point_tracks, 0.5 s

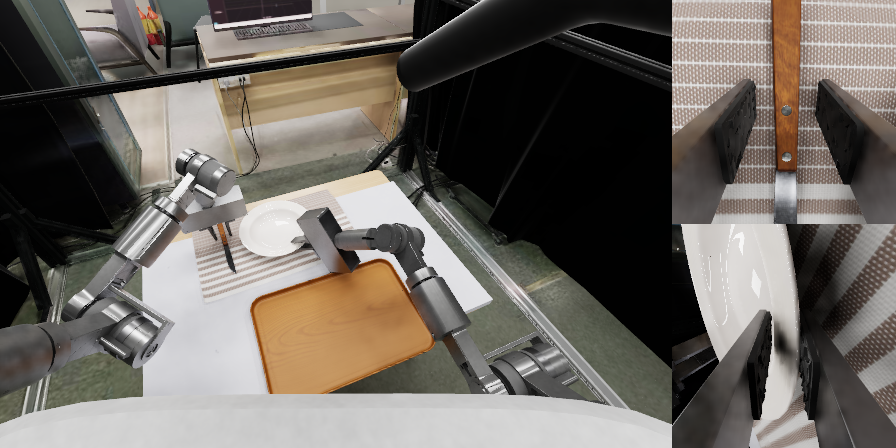R -104 52 878, -66 8 75, 49 80 35, 13. L -328 26 920, -10 47 88, 91 -31 28, 34. Base. Camera 708, 0 -68 -73
0: (325.9, 241.5, 0.788)
1: (294.9, 238.3, 0.872)
2: (301.3, 247.8, 0.883)
10: (212.3, 212.0, 0.814)
11: (231.4, 230.1, 0.927)
12: (212.5, 236.1, 0.912)
base: (0.000, 0.000, 0.000)

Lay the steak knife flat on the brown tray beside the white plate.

0: (325.2, 239.2, 0.785)
1: (295.3, 237.6, 0.870)
2: (299.1, 243.3, 0.878)
10: (212.2, 212.0, 0.814)
11: (230.5, 230.4, 0.926)
12: (213.5, 235.8, 0.913)
base: (0.000, 0.000, -0.001)
